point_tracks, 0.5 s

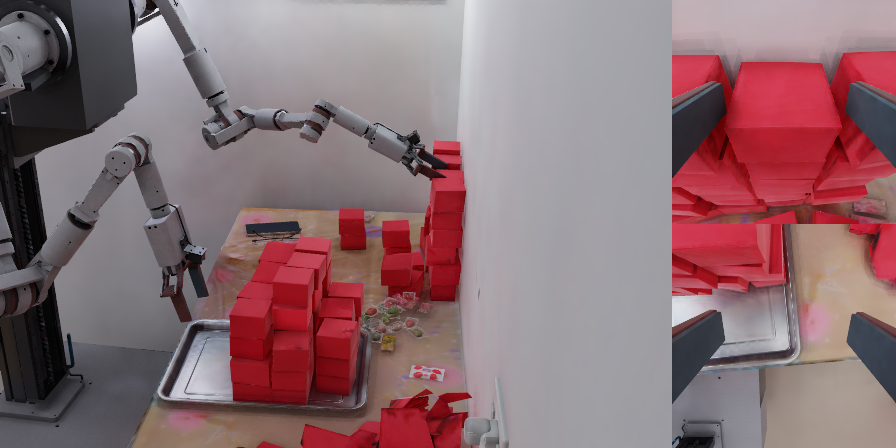R -254 154 1562, 25 90 36, -21 42 -89, 78. L 251 -116 1992, 88 48 7, -14 40 -91, 77. Camera 990, 0 -91 -41
0: (174.4, 250.2, 1.518)
1: (204.7, 295.7, 1.605)
2: (185.6, 323.0, 1.518)
10: (399.6, 148.8, 1.983)
11: (444.2, 181.4, 1.948)
12: (445.4, 166.8, 2.036)

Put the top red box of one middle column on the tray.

0: (174.6, 250.1, 1.518)
1: (204.9, 295.6, 1.605)
2: (185.7, 322.9, 1.518)
10: (399.7, 151.1, 1.985)
11: (444.2, 184.0, 1.950)
12: (445.3, 169.1, 2.039)
